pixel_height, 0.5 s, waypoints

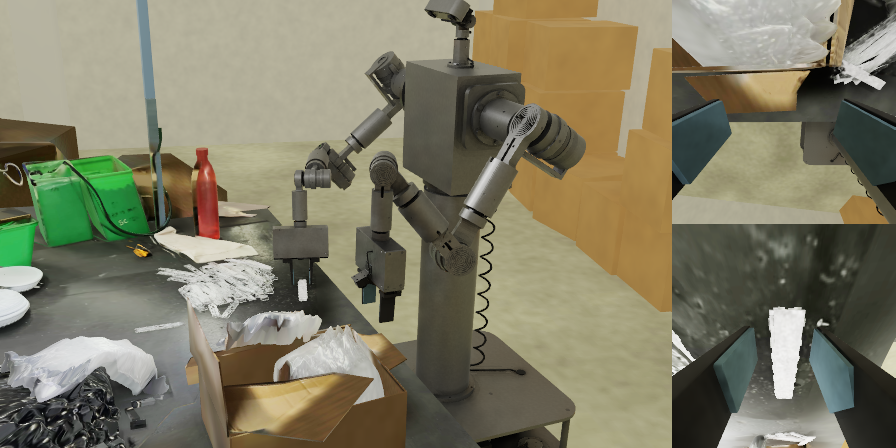R -96 856 1897, 2 98 -18, 100 0 7, 42. L 85 682 1375, -2 100 -2, -34 1 94, 82. Camera 876, 0 34 94, 100 0 0

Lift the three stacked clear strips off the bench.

R302281015500499500499 L372297196502519505465
